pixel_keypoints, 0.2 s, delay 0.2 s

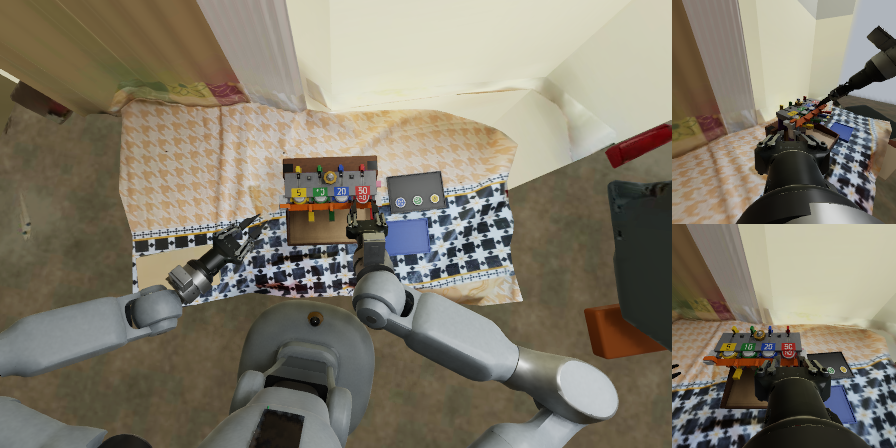R 66 -50 905, -2 -64 77, 100 -3 1, 38. L -180 -10 899, 65 -64 42, 72 69 -7, 23. Camera 1082, 0 -11 -99

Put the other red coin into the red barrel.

R532527499517478500538476499 L387544500431501500420486499
